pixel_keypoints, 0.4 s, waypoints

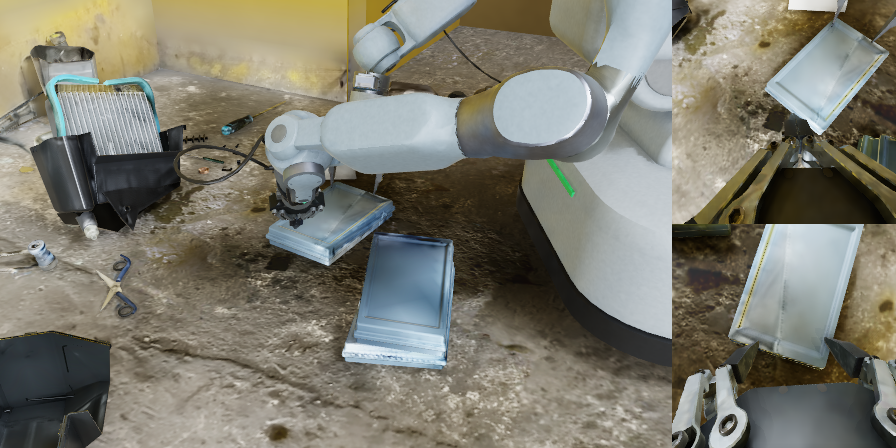R 36 -73 1352, -16 97 17, -96 -20 18, 92. L -74 2 1155, -9 39 92, 99 -9 13, 0. Camera 691, 0 -85 -52

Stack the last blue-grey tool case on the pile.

R541366508551457499507441512 L462460500
